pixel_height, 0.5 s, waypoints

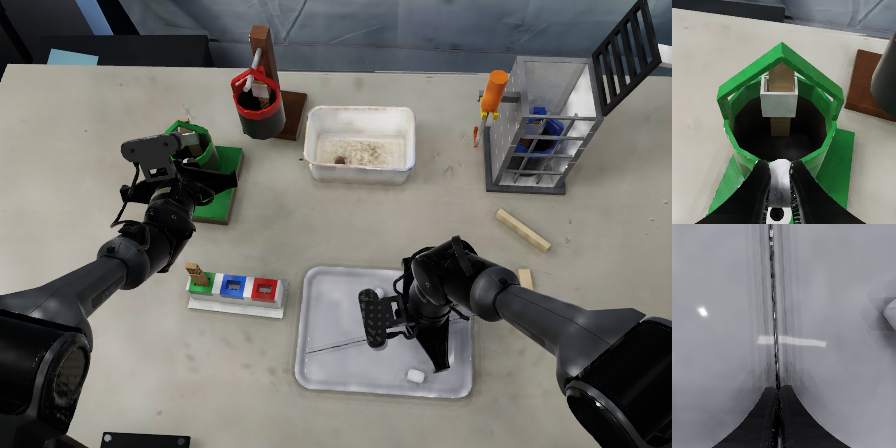R 96 831 235, -7 100 -2, -21 0 98, 1. L -252 737 465, -12 58 81, 99 1 14, 12. Camera 850, -2 90 44, 100 3 0

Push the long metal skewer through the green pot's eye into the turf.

R415327019500500500499 L184151132501501499494
